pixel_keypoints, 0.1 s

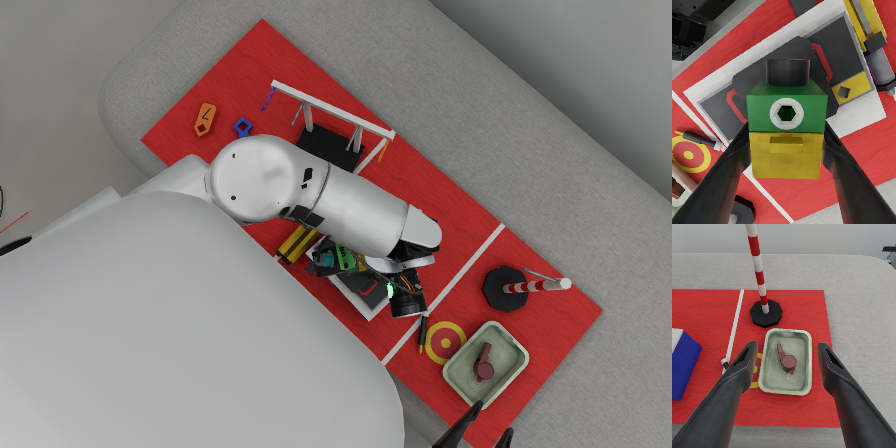R 176 226 577, 61 -60 52, 74 66 -10, 41. L 41 46 685, -26 21 94, -23 -96 15, 41. Camera 795, 0 -15 -99

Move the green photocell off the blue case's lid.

R603900500 L559532521522524517532583519
